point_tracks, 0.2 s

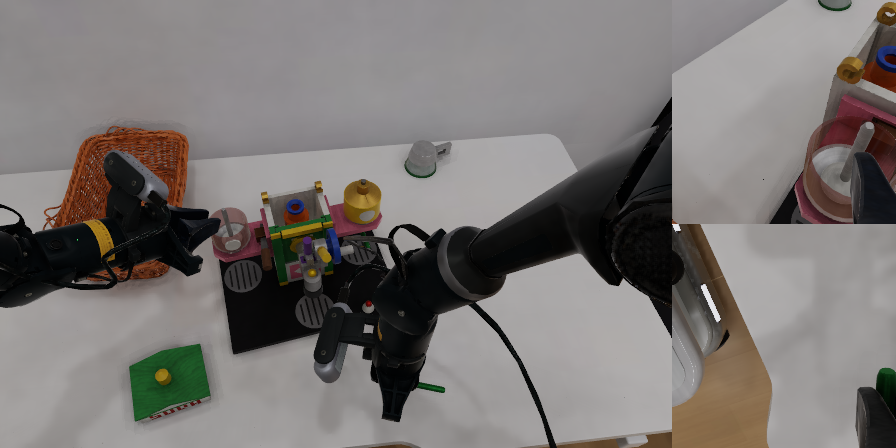R 73 197 616, 0 62 79, 20 -77 61, 7. L -174 -4 638, 59 -22 78, 74 54 -41, 16. Camera 695, 0 -60 -80
0: (402.4, 336.6, 0.522)
1: (391.2, 387.5, 0.607)
2: (393.8, 367.2, 0.624)
10: (120.4, 243.3, 0.544)
11: (213.7, 228.2, 0.630)
12: (196.6, 213.7, 0.645)

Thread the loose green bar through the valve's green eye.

0: (404.1, 314.5, 0.521)
1: (380.4, 361.7, 0.612)
2: (387.4, 349.1, 0.623)
10: (123.9, 245.1, 0.540)
11: (217.3, 230.2, 0.626)
12: (200.1, 216.2, 0.641)
